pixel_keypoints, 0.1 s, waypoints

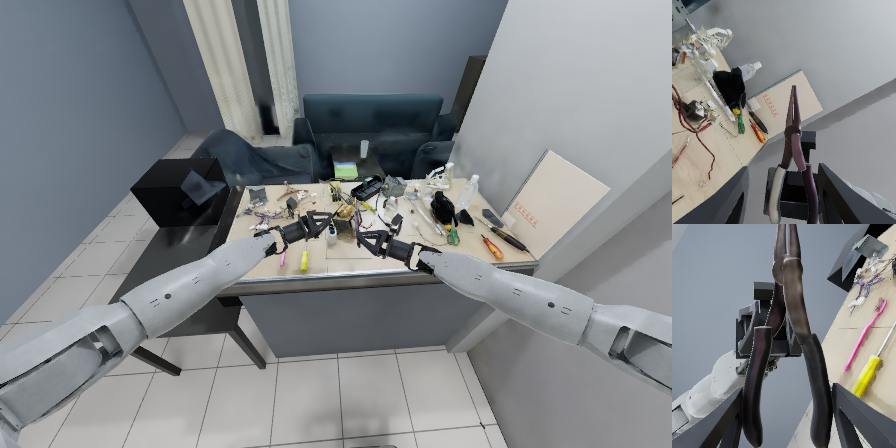R 76 41 700, -93 -32 18, 9 28 96, 57. L -23 -17 717, 90 -37 24, 13 -29 -95, 45. Base. Head -3 45. Camera 704, 0 -71 -70

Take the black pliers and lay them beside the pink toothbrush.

R560543502522521527521525470 L459514499496484487494496501 B500500500 E500497
